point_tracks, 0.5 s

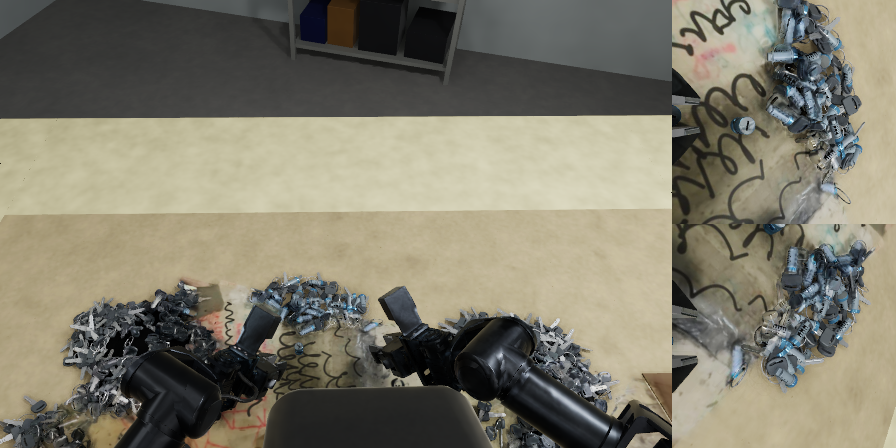R 93 245 1018, -39 11 92, 81 -43 40, 29. L -120 277 1001, 34 12 93, 83 43 -36, 17. Camera 967, 1 -66 -75
0: (414.5, 354.2, 0.908)
1: (373.1, 353.4, 1.009)
2: (392.2, 340.5, 1.028)
10: (243.5, 374.9, 0.889)
11: (282.4, 370.4, 0.994)
12: (267.5, 360.4, 1.008)

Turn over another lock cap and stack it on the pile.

0: (414.6, 354.2, 0.909)
1: (372.9, 353.5, 1.008)
2: (392.4, 340.4, 1.028)
10: (262.2, 355.2, 0.898)
11: (297.8, 351.6, 1.004)
12: (285.3, 343.5, 1.015)
